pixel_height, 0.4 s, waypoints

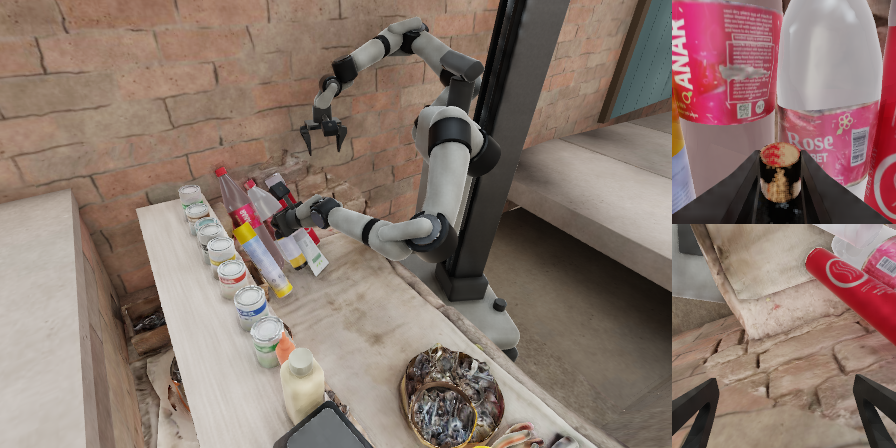R -36 429 1037, 4 100 -7, -96 2 -27, 87. L -176 586 867, -66 50 56, 62 -6 78, 25. Camera 770, 0 56 83, 100 0 0

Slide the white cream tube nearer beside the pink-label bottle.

R325150341500499499501 L277223182499499500475
